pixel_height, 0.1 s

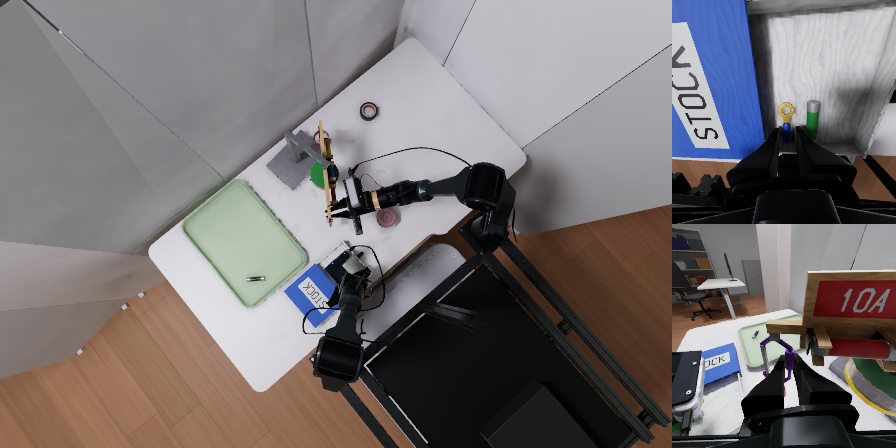R -17 1124 187, -94 26 -22, -23 0 97, 10. L 34 1259 -29, -6 100 -5, 75 8 65, 20. Camera 1284, 0 99 14, 100 0 0

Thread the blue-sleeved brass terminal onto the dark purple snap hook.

R330213160500500500490 L346288024500500500497
